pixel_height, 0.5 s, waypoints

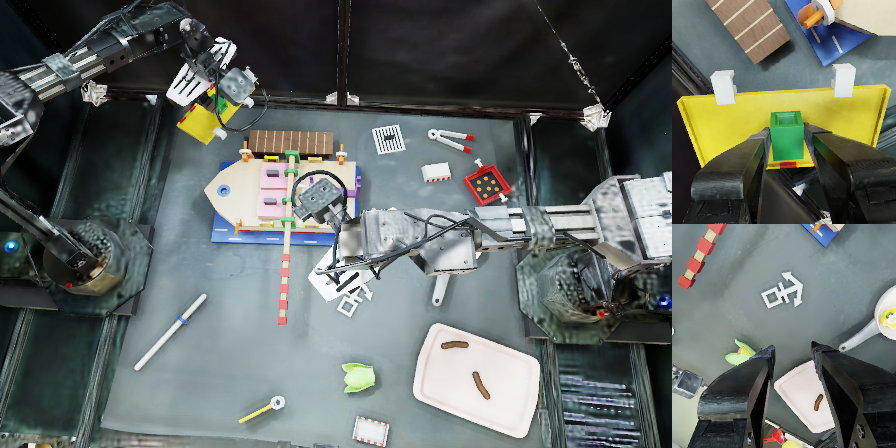R 34 659 175, -6 99 12, 78 -3 63, 28. L -236 747 539, 4 100 1, -56 3 -83, 24. Camera 899, 0 94 35, 100 0 0

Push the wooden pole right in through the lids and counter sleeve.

R282328142508567511501 L261107171507568504488
